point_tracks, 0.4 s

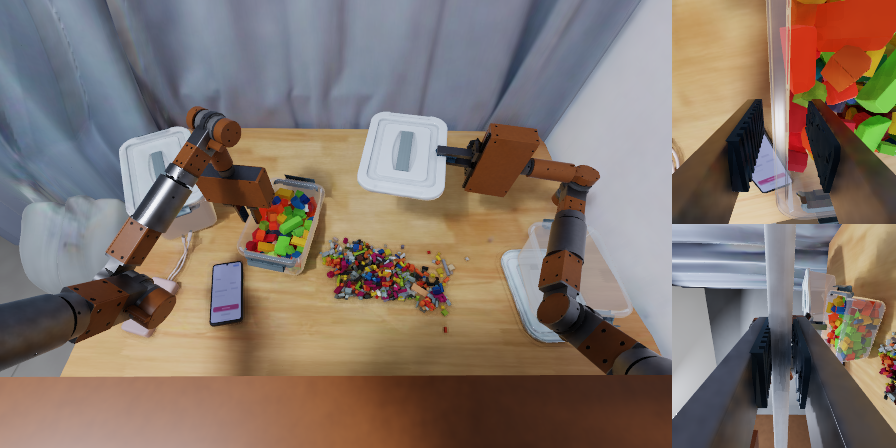R 229 -149 689, -98 -17 12, 0 56 83, 11. L -215 -19 808, 10 58 81, 97 12 -21, 27. Base. Camera 783, 0 -57 -83
0: (499.9, 163.1, 0.675)
1: (444.0, 149.3, 0.677)
2: (440.1, 160.0, 0.702)
10: (233.9, 184.1, 0.711)
11: (259.6, 217.7, 0.803)
12: (242.4, 215.6, 0.813)
base: (0.000, 0.000, 0.000)

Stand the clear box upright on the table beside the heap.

0: (499.9, 163.1, 0.675)
1: (443.3, 151.2, 0.681)
2: (440.8, 158.1, 0.698)
10: (230.2, 176.8, 0.694)
11: (260.1, 212.4, 0.784)
12: (236.2, 209.5, 0.797)
